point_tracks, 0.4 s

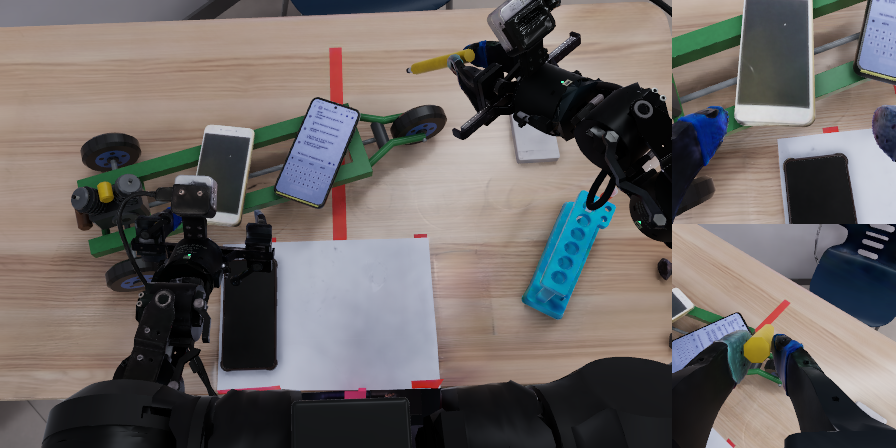R 132 -177 686, -58 -48 66, 75 -62 21, 13. L -149 -12 821, 7 -51 85, 100 6 -5, 92. Camera 890, -2 -33 -94
0: (550.0, 97.2, 0.607)
1: (449.1, 66.7, 0.683)
2: (471.0, 49.3, 0.690)
10: (194.4, 268.5, 0.718)
11: (262.7, 217.3, 0.818)
12: (175.8, 211.7, 0.823)

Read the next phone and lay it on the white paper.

0: (549.9, 97.2, 0.607)
1: (453.3, 63.3, 0.684)
2: (466.7, 52.6, 0.688)
10: (187.8, 244.5, 0.722)
11: (258.0, 197.3, 0.822)
12: (171.3, 190.5, 0.828)
